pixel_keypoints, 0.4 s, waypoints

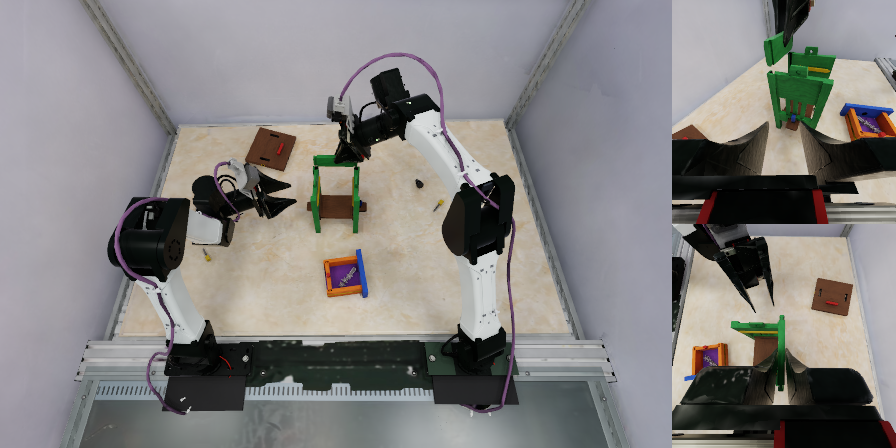R 3 -165 832, -85 22 47, 3 -88 48, 10. L -124 -82 886, 94 -33 11, 35 83 -44, 48. Camera 862, -3 -48 -88

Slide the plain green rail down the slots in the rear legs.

R546379506502408509501399504 L409476500457467502449440498
